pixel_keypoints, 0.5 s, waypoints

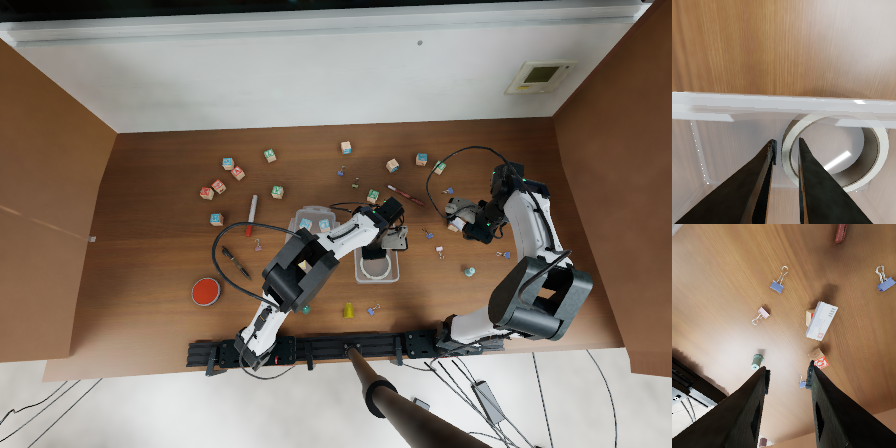R 374 21 841, -1 36 93, 52 -80 31, 36. L 119 83 935, 17 35 92, 7 93 -37, 20. Camera 918, 0 -36 -93

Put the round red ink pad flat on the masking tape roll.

R655486500631521502636501499 L535514418541537431540522427
